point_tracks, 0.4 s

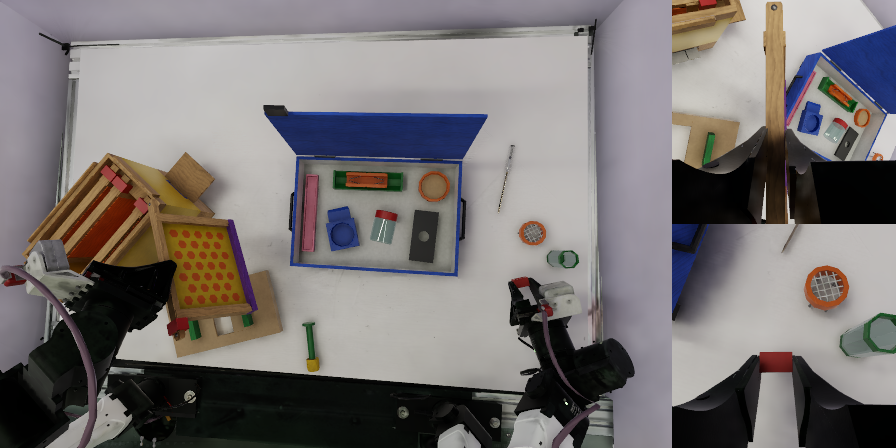R 337 112 785, -13 -83 55, 96 -24 -14, 25. L -248 63 615, 6 -71 70, 71 -47 -53, 14. Camera 896, -13 -5 -99
0: (549.0, 351.3, 0.720)
1: (509.9, 288.5, 0.789)
2: (535.4, 282.9, 0.782)
10: (126.7, 345.2, 0.531)
11: (166.6, 263.5, 0.606)
12: (154.8, 273.3, 0.624)

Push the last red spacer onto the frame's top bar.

0: (550.8, 351.2, 0.716)
1: (517.8, 286.8, 0.783)
2: (529.1, 284.3, 0.781)
10: (126.7, 345.3, 0.531)
11: (164.3, 265.7, 0.610)
12: (157.3, 271.5, 0.620)
